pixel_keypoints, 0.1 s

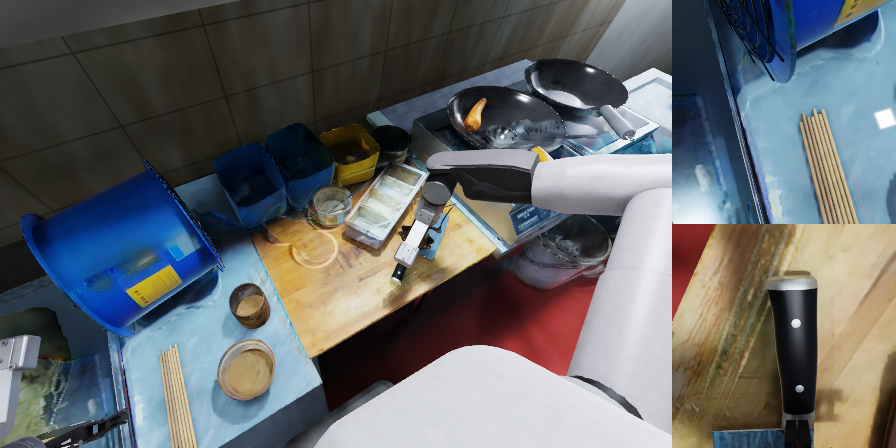R 204 68 846, -5 59 81, -84 -46 29, 0. L -401 333 518, -9 27 96, 97 -20 15, 69. Camera 746, 0 -59 -81

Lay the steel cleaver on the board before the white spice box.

R586500503583547495565531509 L203842500293783501232808500
